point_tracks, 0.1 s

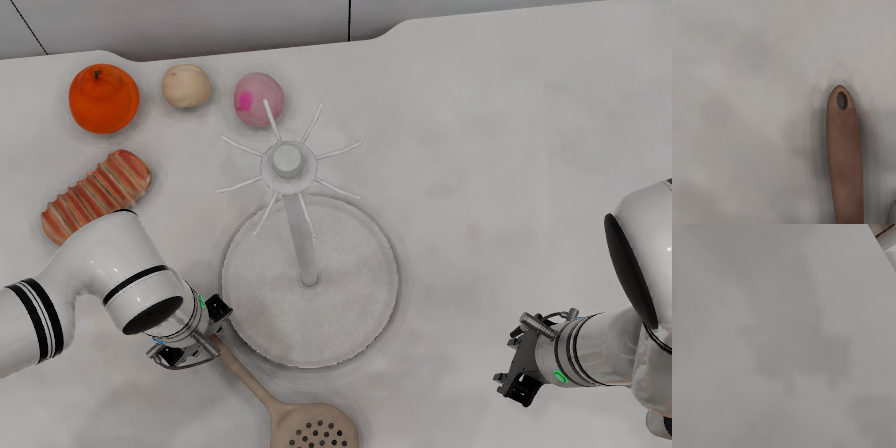R 184 144 882, -15 21 97, -43 87 -25, 32. L -150 128 959, 2 26 97, 71 -68 17, 30. Camera 1000, 0 -28 -96
0: (559.6, 356.0, 0.766)
1: (522.3, 339.8, 0.889)
2: (503.4, 385.8, 0.875)
10: (182.3, 321.7, 0.843)
11: (219.4, 321.9, 0.964)
12: (186.8, 353.1, 0.955)

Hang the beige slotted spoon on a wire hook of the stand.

0: (559.5, 356.1, 0.766)
1: (522.3, 339.6, 0.889)
2: (503.1, 386.2, 0.875)
10: (194.7, 322.4, 0.862)
11: (227.0, 325.2, 0.982)
12: (195.3, 355.3, 0.972)
